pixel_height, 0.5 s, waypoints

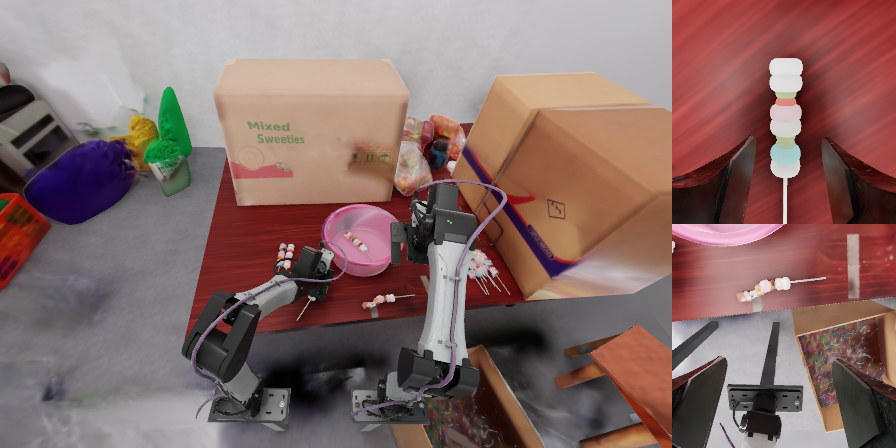R 214 586 384, -1 88 47, 100 2 -1, 87. L -46 845 441, 29 80 53, 88 0 -48, 54. Camera 889, 2 76 65, 100 -2 0

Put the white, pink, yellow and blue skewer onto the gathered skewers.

R412261303 L316290021498499501499
